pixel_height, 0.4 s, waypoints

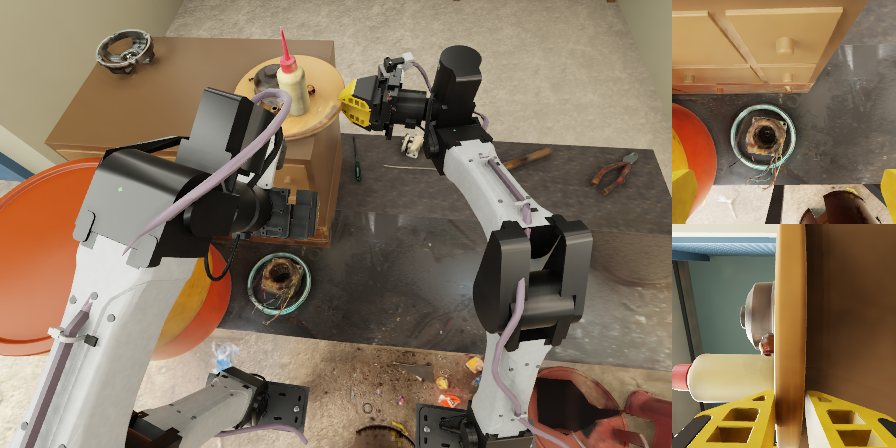R -7 408 443, -98 -1 21, -1 100 0, 13. L -123 412 233, 4 88 47, 99 2 -12, 94. Camera 795, -5 89 45, 100 6 0

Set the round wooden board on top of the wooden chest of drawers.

R338099389500500500494 L270209384500500500500
